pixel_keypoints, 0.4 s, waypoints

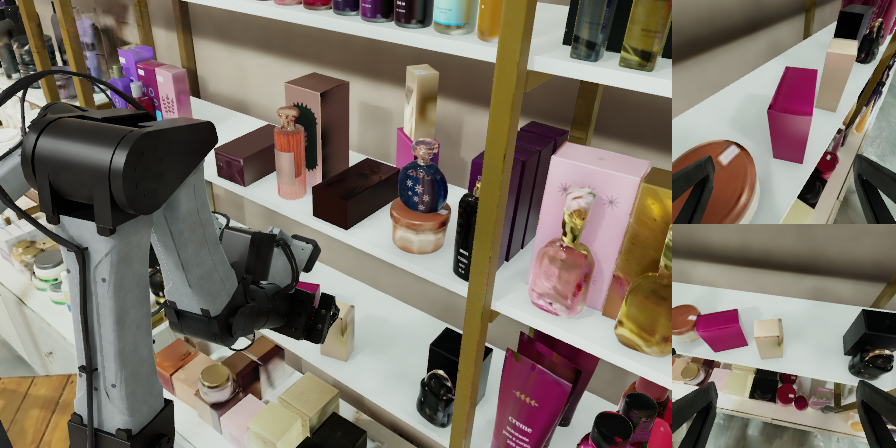R -47 117 872, 42 8 90, 87 23 -43, 96. L -172 108 1144, 94 32 15, -5 52 -85, 98. Camera 487, -1 -85 -53

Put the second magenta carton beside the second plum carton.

R427617496436589497506624498 L354556499406617493420559498
